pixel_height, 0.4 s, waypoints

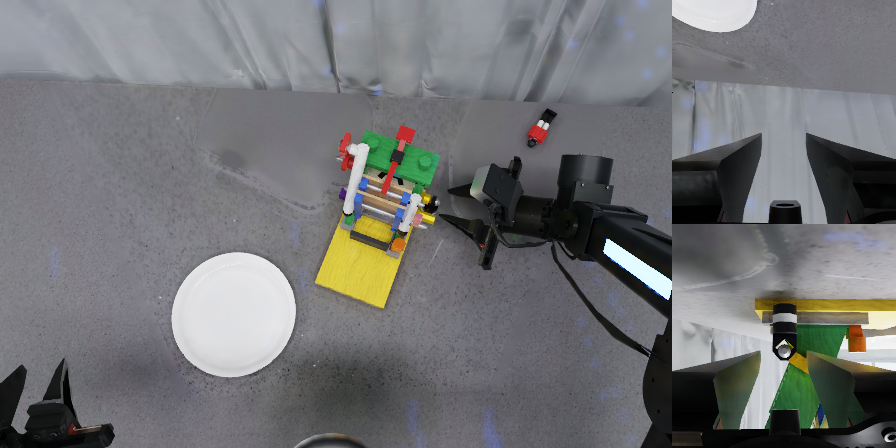R 176 699 255, -80 50 33, -37 1 -93, 41. L -282 487 5, -12 59 80, -99 -1 -15, 38. Camera 768, 0 95 31, 100 0 0

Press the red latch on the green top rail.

R463186135508500493459 L068310293509510502489
